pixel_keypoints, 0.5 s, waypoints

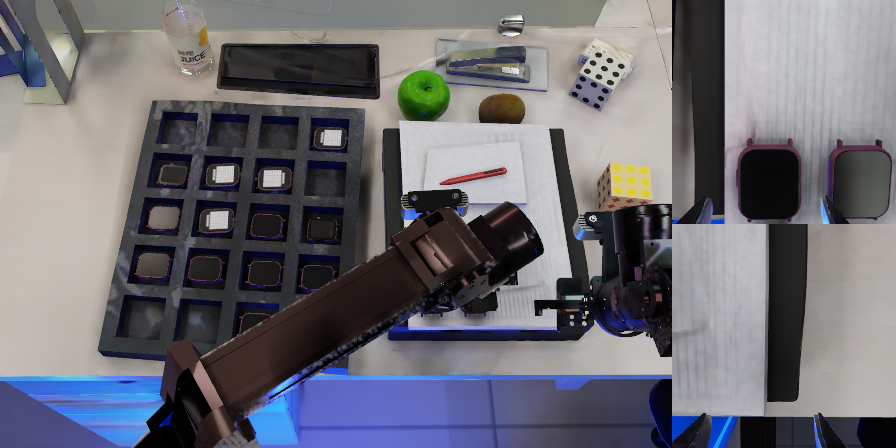R 302 100 831, 1 15 99, 100 0 -1, 49. L 116 77 844, 3 13 99, 100 -2 -3, 49. Camera 914, -1 -45 -90

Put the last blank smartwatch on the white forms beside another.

R794620500726625500780625500 L543584481565594484511595482
